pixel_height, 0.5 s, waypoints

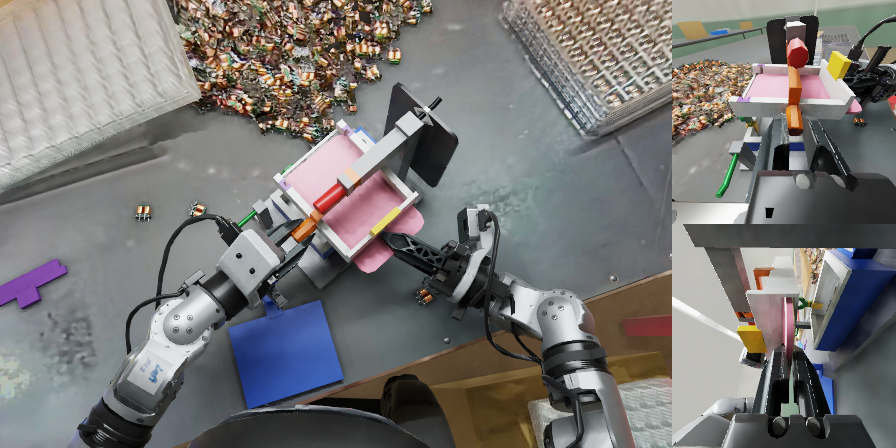R 63 627 168, -88 -9 46, -7 100 7, 5. L -40 613 172, 69 26 68, 68 10 -73, 16. Camera 718, 0 96 28, 100 0 0

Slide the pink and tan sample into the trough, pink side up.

R389239090500500500515 L302232105500500500484
